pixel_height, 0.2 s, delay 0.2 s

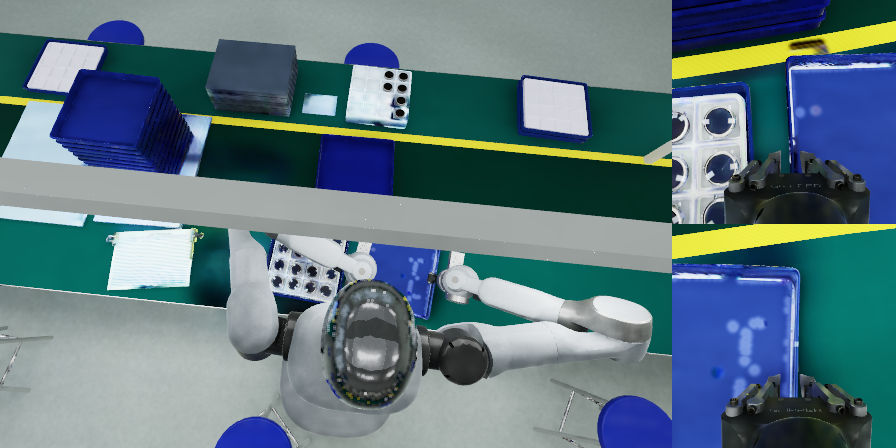R 374 1276 242, 4 98 20, 97 0 -23, 23. L 106 1278 316, 9 94 32, 96 0 -27, 24. Camera 1329, 1 94 34, 100 -1 0

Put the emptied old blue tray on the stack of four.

R436279050500502499501 L361261047500498500499
